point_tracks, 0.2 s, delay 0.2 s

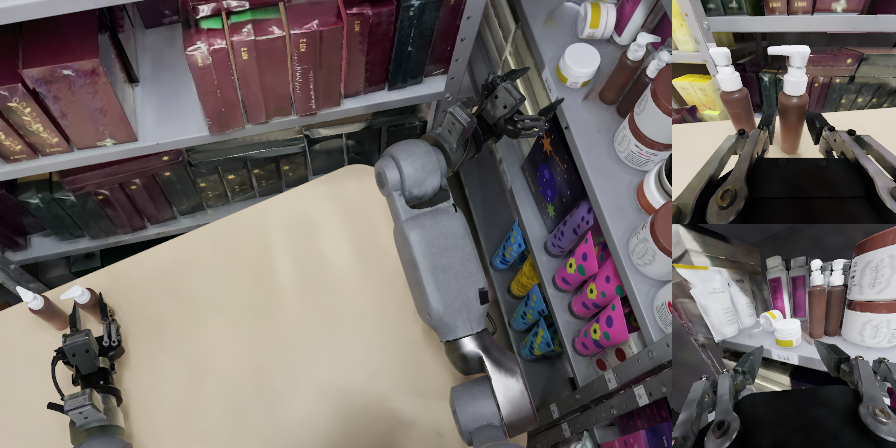R 340 -227 1111, 78 -51 37, 62 72 -31, 76. L -417 132 1140, -30 -74 60, 95 -28 12, 39. Camera 1181, 0 -40 -92
0: (492.7, 118.6, 1.067)
1: (522.6, 66.6, 1.126)
2: (564.3, 105.1, 1.096)
10: (94.9, 363.7, 1.068)
11: (106.4, 296.8, 1.144)
12: (71.3, 307.3, 1.136)

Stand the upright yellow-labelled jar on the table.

0: (519.2, 101.0, 1.083)
1: (545.4, 53.9, 1.149)
2: (587.5, 91.7, 1.118)
10: (95.3, 365.8, 1.065)
11: (113.9, 296.5, 1.142)
12: (64.2, 311.3, 1.132)
